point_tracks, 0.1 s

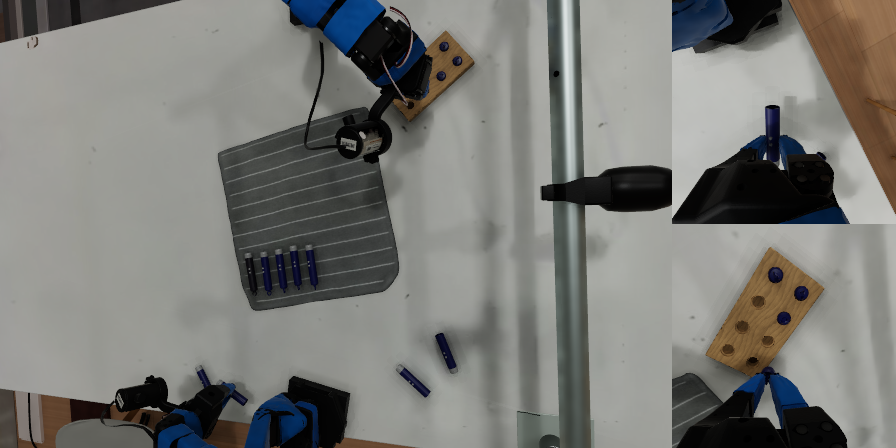R 113 -168 587, 43 4 90, 86 29 -43, 5. L -181 284 745, 31 -6 95, -44 88 20, 11. Camera 665, -34 6 -94
0: (393.9, 59.0, 0.479)
1: (414.6, 91.9, 0.593)
2: (432.6, 95.1, 0.582)
10: (179.0, 434.3, 0.631)
11: (221.7, 405.2, 0.748)
12: (229.2, 389.9, 0.742)

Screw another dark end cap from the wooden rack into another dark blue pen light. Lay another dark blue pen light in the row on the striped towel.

0: (382.0, 64.6, 0.479)
1: (409.0, 100.3, 0.590)
2: (423.4, 102.6, 0.581)
10: (177.0, 434.5, 0.629)
11: (219.9, 400.9, 0.746)
12: (228.1, 394.7, 0.740)
